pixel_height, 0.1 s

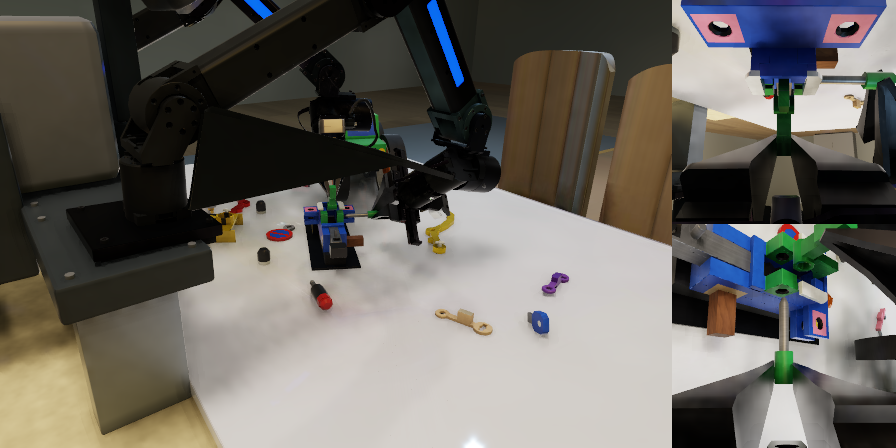R 72 307 815, -57 61 56, -8 -71 70, 13. L -7 262 805, 8 60 -79, 99 1 11, 11. Camera 383, 0 37 93, 100 0 0

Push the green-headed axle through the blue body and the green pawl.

R377212076500500500487 L332191119500500500489
